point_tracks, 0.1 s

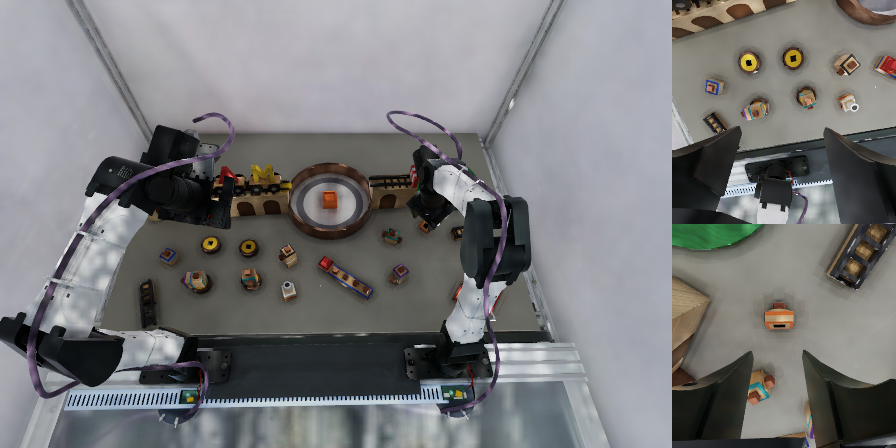R 250 -12 1008, 28 30 91, 64 65 -41, 51. L -271 -13 759, 9 6 99, 98 16 -9, 84. Camera 902, 2 -54 -84
0: (422.6, 204.6, 0.898)
1: (416.1, 211.6, 1.022)
2: (435.0, 227.9, 0.993)
10: (177.6, 212.5, 0.640)
11: (231.1, 221.5, 0.755)
12: (184.0, 213.7, 0.764)

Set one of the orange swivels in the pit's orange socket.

0: (422.9, 204.4, 0.898)
1: (416.2, 211.4, 1.022)
2: (435.4, 227.8, 0.993)
10: (177.7, 212.4, 0.640)
11: (231.1, 221.5, 0.755)
12: (184.0, 213.7, 0.764)
